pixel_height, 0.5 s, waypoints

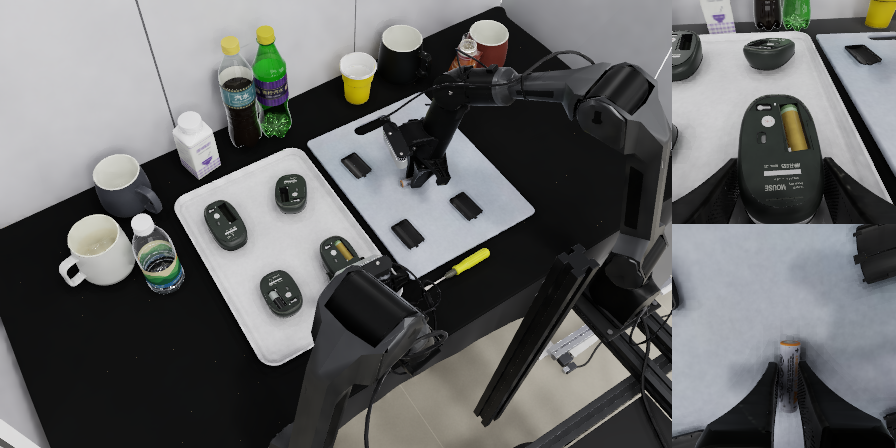R 142 930 739, -23 97 -8, -32 1 95, 13. L 19 930 538, -41 44 80, 89 0 46, 57. Camera 952, 0 83 56, 100 0 0

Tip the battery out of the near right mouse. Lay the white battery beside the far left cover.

R416168050500500500487 L349264050500500500459
